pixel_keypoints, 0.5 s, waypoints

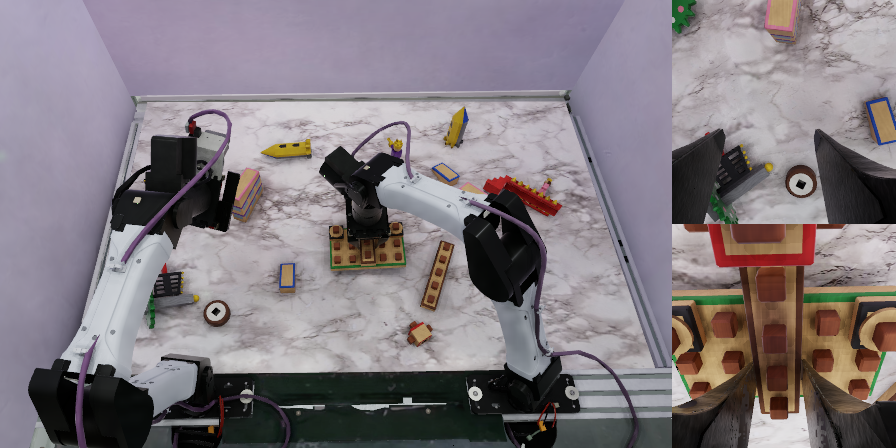R 65 36 1012, 4 29 96, 100 -5 -2, 31. L -233 -28 872, 6 -20 98, 97 25 -1, 65. Camera 944, 0 -50 -87

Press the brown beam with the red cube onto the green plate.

R534504501526526501535526502 L349495500397487500350468500
